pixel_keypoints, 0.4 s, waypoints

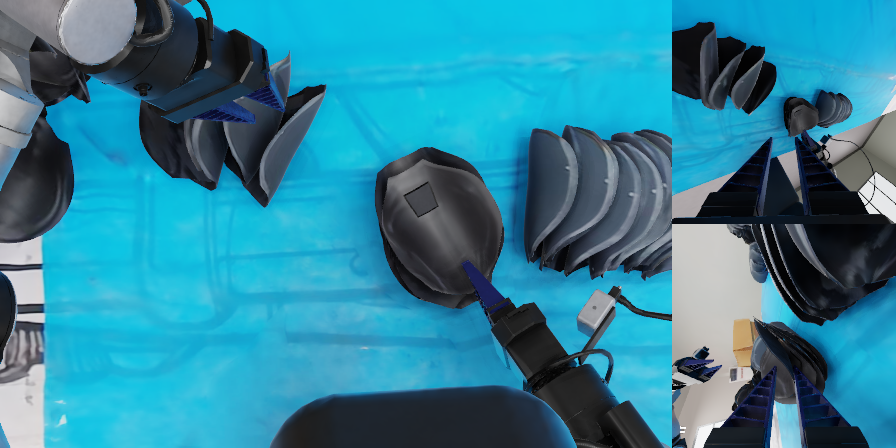R 154 54 1078, -42 -78 46, 23 40 89, 25. L -73 -114 945, 50 16 85, 85 -29 -44, 34. Camera 1132, 0 -19 -98

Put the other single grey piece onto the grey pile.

R711756477653609479656626476 L352276500452314499404344501
